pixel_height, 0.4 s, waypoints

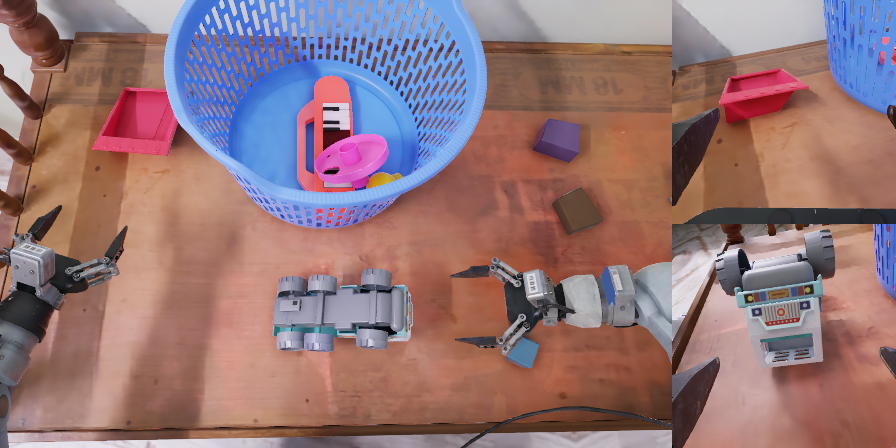R 221 761 153, -94 34 1, 5 10 99, 101. L -324 696 270, 26 26 93, 96 4 -28, 101. Camera 865, 5 93 36, 100 -5 0

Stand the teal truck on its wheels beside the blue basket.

R383319058509497495500
